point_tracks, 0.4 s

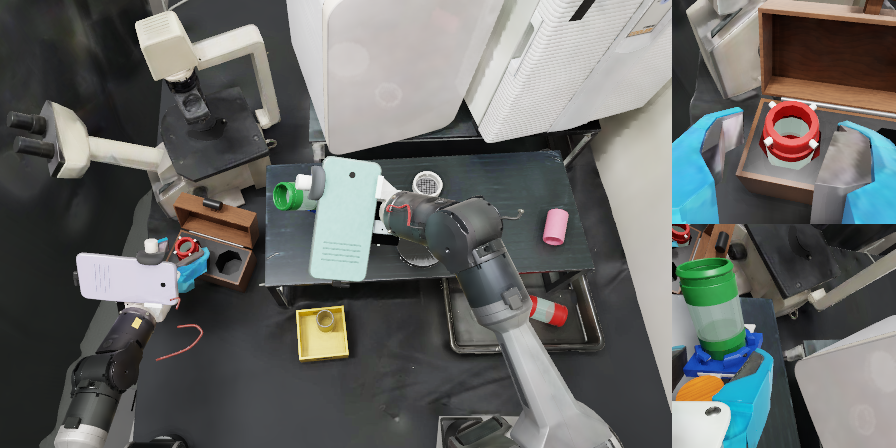R -9 -39 716, -52 -21 83, 14 -98 -15, 63. L -307 51 882, 10 -56 82, 99 10 -5, 62. Camera 910, 0 -40 -92
0: (374.2, 213.7, 0.616)
1: (327.2, 224.8, 0.722)
2: (334.4, 174.6, 0.709)
10: (157.1, 290.2, 0.783)
11: (203.0, 251.4, 0.880)
12: (163.0, 247.2, 0.884)

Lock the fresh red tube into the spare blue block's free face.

0: (374.2, 213.7, 0.616)
1: (329.0, 212.5, 0.719)
2: (332.6, 187.2, 0.713)
10: (159.9, 287.5, 0.787)
11: (191.3, 247.7, 0.885)
12: (180.1, 246.4, 0.886)
